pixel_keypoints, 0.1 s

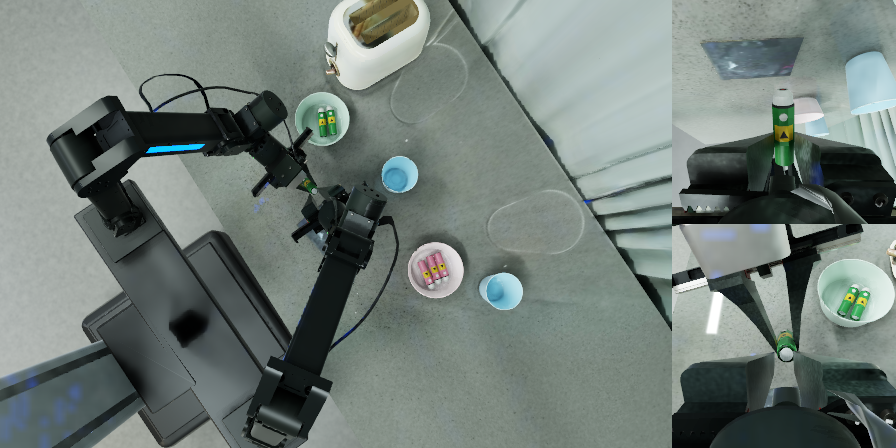R -41 -59 984, -38 -46 80, 82 -58 6, 16. L -56 -80 1010, 66 55 51, 68 -73 -10, 17. Camera 1131, 0 -6 -100

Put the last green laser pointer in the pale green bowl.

R505497496476462497488448496 L430388502476436505469446503
